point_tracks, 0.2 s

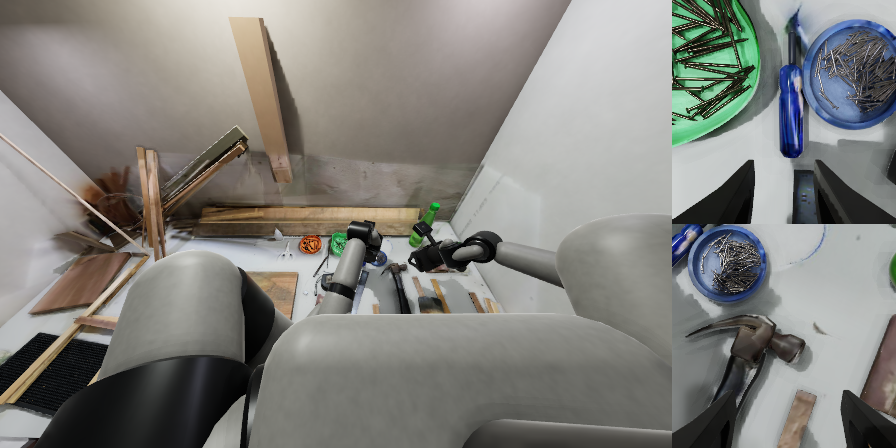R 282 120 653, -21 27 94, 90 -31 30, 56. L 104 123 723, 15 40 90, 94 22 -25, 31. Base. Camera 677, 0 -70 -72
0: (443.0, 254.2, 0.540)
1: (408.5, 262.5, 0.641)
2: (425.4, 254.6, 0.664)
10: (362.2, 246.7, 0.615)
11: (369.5, 257.6, 0.717)
12: (356.5, 254.2, 0.730)
base: (0.000, 0.000, 0.000)

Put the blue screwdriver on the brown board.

0: (442.9, 254.2, 0.540)
1: (408.4, 262.6, 0.641)
2: (425.5, 254.5, 0.664)
10: (364.1, 248.3, 0.620)
11: (371.0, 259.7, 0.720)
12: (357.7, 256.1, 0.734)
